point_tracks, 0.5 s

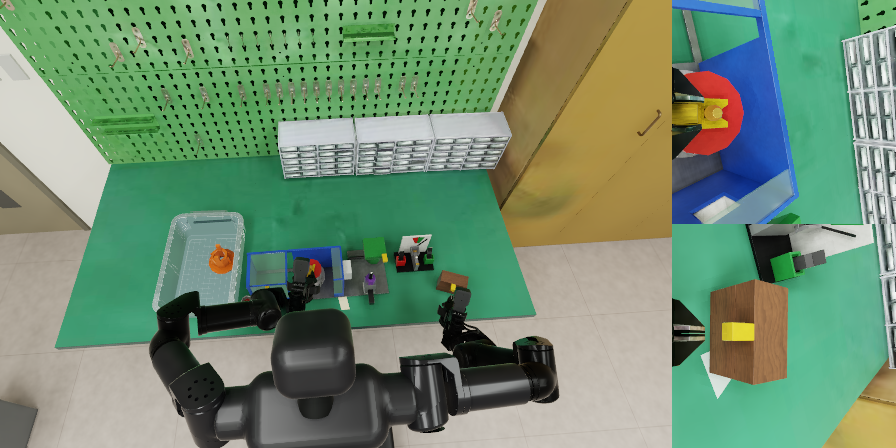R 422 280 1413, 23 -32 92, 96 23 -16, 0. L -98 181 1380, 12 -33 94, 99 12 -8, 16. Camera 1425, -1 -53 -85
0: (452.8, 318.2, 1.303)
1: (448.5, 299.6, 1.415)
2: (454.0, 301.1, 1.411)
10: (301.8, 291.1, 1.268)
11: (313.4, 275.3, 1.379)
12: (303.6, 274.0, 1.382)

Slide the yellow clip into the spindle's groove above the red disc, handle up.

0: (452.8, 318.2, 1.303)
1: (448.5, 299.7, 1.415)
2: (454.0, 301.1, 1.411)
10: (301.8, 289.9, 1.270)
11: (316.5, 274.7, 1.381)
12: (300.6, 272.5, 1.385)
